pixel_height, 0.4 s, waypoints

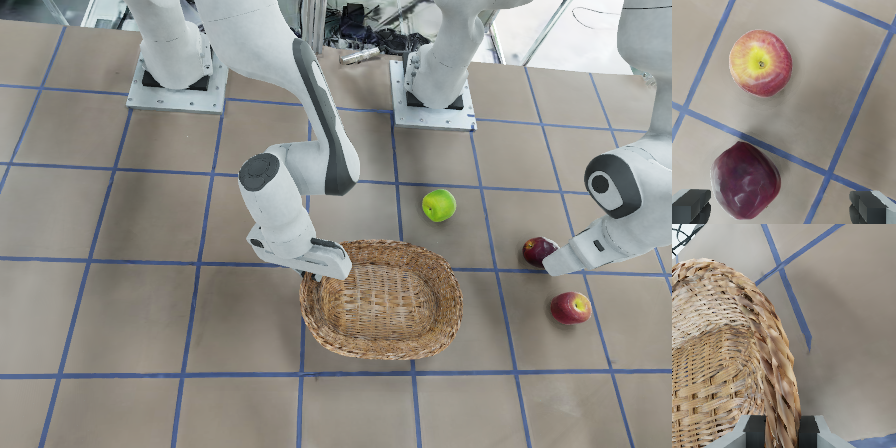R 33 744 206, 34 88 -33, -84 44 31, 15. L 589 696 247, 0 100 1, -91 0 -41, 78. Camera 847, 11 91 40, 99 -12 0

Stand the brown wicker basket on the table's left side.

R327276102500500501485 L573276125500493500501
